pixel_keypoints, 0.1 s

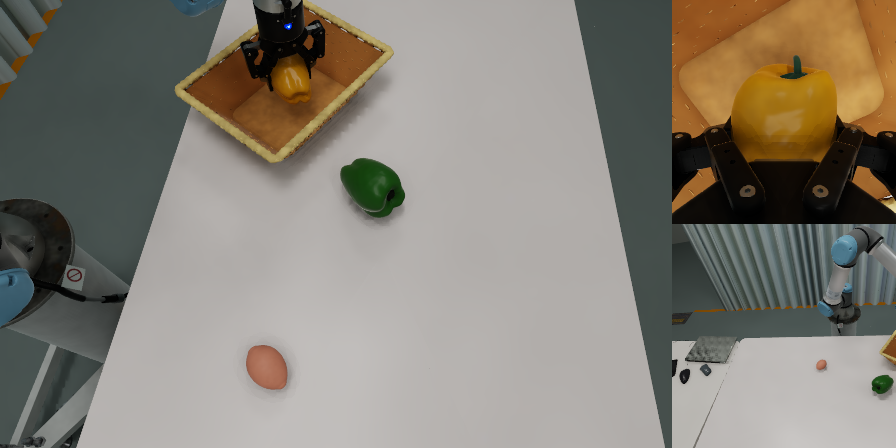R -86 -265 808, 1 45 89, 92 -35 17, 71. Camera 674, 0 -45 -89

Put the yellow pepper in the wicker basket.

R448222538442306537467294529
